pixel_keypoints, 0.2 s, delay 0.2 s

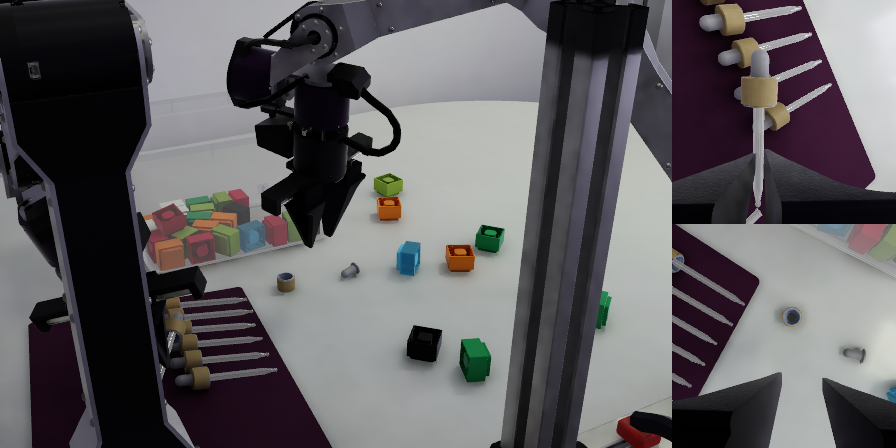R -19 8 914, -4 80 60, 62 -45 64, 28. L -168 129 759, 33 75 57, 94 -22 -26, 5. Camera 518, 0 -89 -46

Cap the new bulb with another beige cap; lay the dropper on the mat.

R483406549497536561514499552 L289557506351696507331707498
